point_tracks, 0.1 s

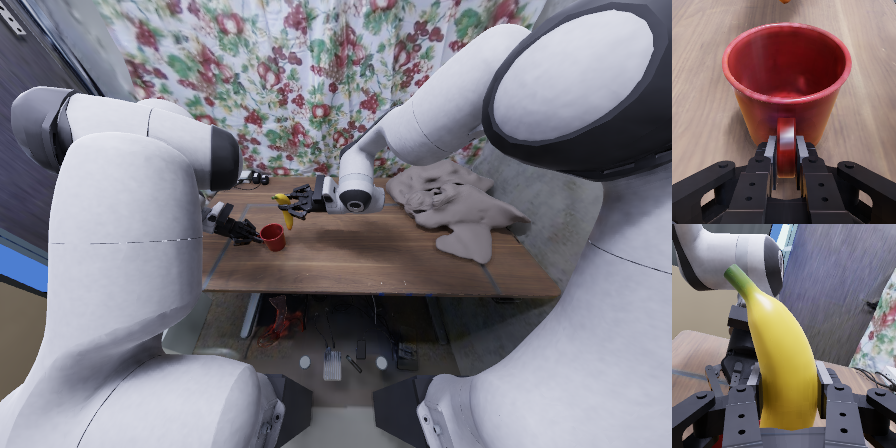R -177 -76 652, -98 0 20, 9 -89 44, 32. L -316 58 770, 82 38 42, 2 72 -70, 12. Camera 641, 0 -70 -72
0: (318.2, 201.3, 0.628)
1: (283.3, 208.5, 0.641)
2: (286.5, 195.9, 0.664)
10: (227.9, 227.2, 0.720)
11: (258.0, 241.1, 0.759)
12: (260.0, 235.2, 0.781)

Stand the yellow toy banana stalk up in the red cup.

0: (308.5, 202.9, 0.629)
1: (276.1, 201.5, 0.656)
2: (278.7, 197.3, 0.667)
10: (227.9, 227.1, 0.720)
11: (258.4, 240.0, 0.763)
12: (259.7, 236.2, 0.777)
